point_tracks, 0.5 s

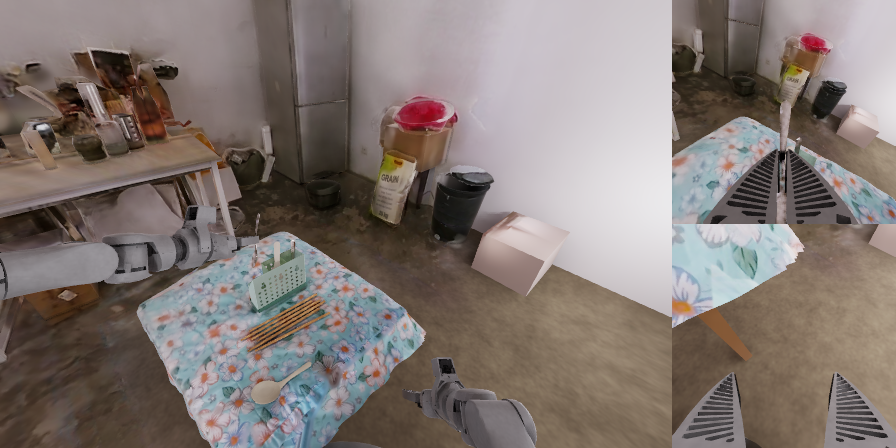R 263 496 791, 1 45 89, 100 2 -2, 119. L -241 46 794, 40 -3 92, 92 -4 -40, 8. Base. Camera 721, 0 -84 -54
0: (439.9, 399.3, 0.684)
1: (402.3, 393.2, 0.792)
2: (450.4, 394.6, 0.789)
10: (221.4, 243.6, 0.684)
11: (257.4, 239.5, 0.788)
12: (249.9, 239.7, 0.799)
base: (0.000, 0.000, 0.000)

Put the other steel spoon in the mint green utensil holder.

0: (439.9, 399.2, 0.684)
1: (402.3, 393.2, 0.792)
2: (450.4, 394.6, 0.789)
10: (216.9, 250.4, 0.702)
11: (251.4, 240.0, 0.806)
12: (246.3, 240.8, 0.814)
